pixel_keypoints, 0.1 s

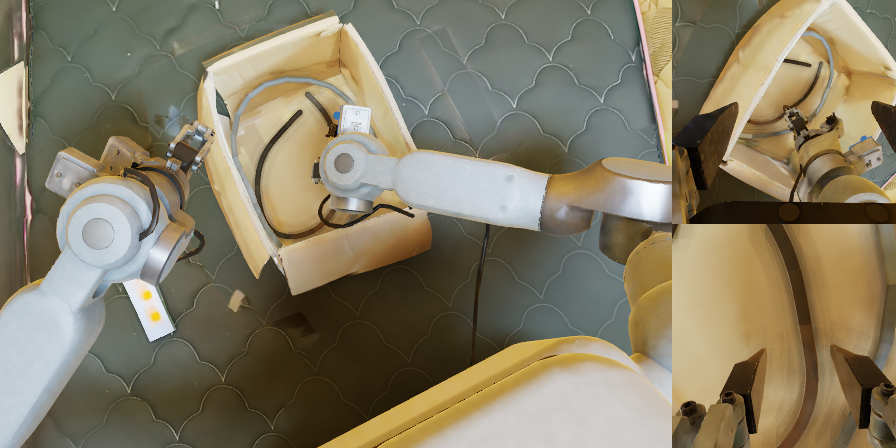R 1 -80 1327, -8 -1 100, 99 12 8, 44. L -175 -74 977, 8 -26 96, 45 -85 -27, 84. Camera 1332, 0 -18 -98

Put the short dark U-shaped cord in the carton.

R510419479481418480521428481 L334442500377359501345463500
